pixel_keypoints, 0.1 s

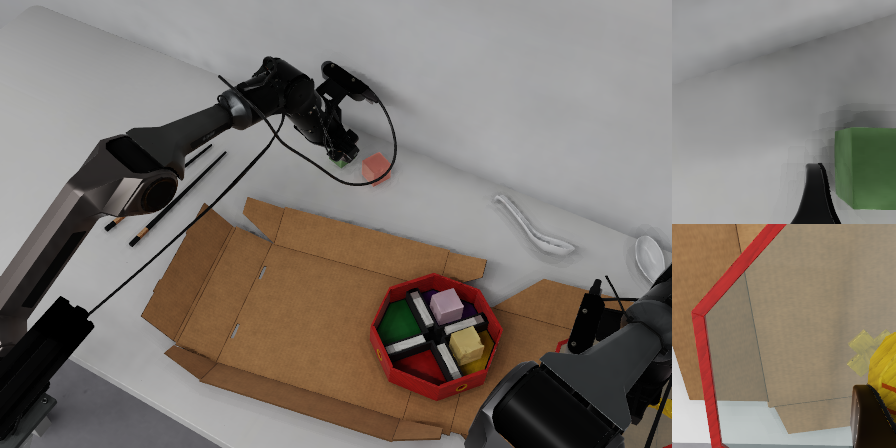R 349 198 939, 3 58 81, 42 -74 52, 24. L 3 -131 1286, 34 29 89, 67 59 -45, 54. Camera 984, 0 -61 -79

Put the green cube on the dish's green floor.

R818676500785760504791729496 L477339506521402504489364506
